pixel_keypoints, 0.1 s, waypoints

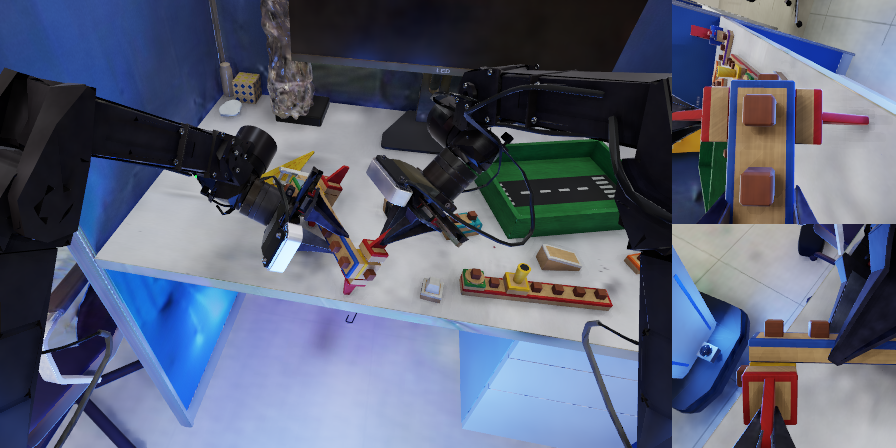R 71 20 589, -65 70 30, -41 -66 64, 5. L 1 24 626, 87 45 17, -48 74 48, 31. Camera 536, 3 -71 -71

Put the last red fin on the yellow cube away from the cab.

R606441514551542515544528510 L430467499499528489505515513
